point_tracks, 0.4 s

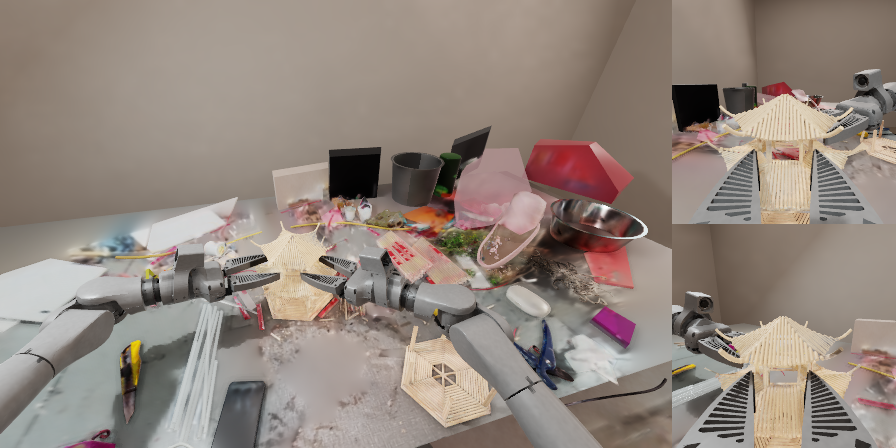R -54 113 693, -84 -15 53, 53 -46 71, 67. L -171 111 699, 87 -12 48, 48 47 -75, 71. Base. Camera 612, 0 -84 -54
0: (355.8, 280.3, 0.629)
1: (304.3, 278.3, 0.662)
2: (324.4, 258.8, 0.724)
10: (219.7, 277.2, 0.642)
11: (275.2, 278.0, 0.665)
12: (264.8, 257.2, 0.733)
base: (0.000, 0.000, 0.000)

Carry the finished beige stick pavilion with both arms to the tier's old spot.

0: (347.4, 276.7, 0.642)
1: (297.7, 274.2, 0.676)
2: (317.2, 256.1, 0.735)
10: (231.1, 275.3, 0.653)
11: (284.8, 275.7, 0.678)
12: (274.5, 256.5, 0.742)
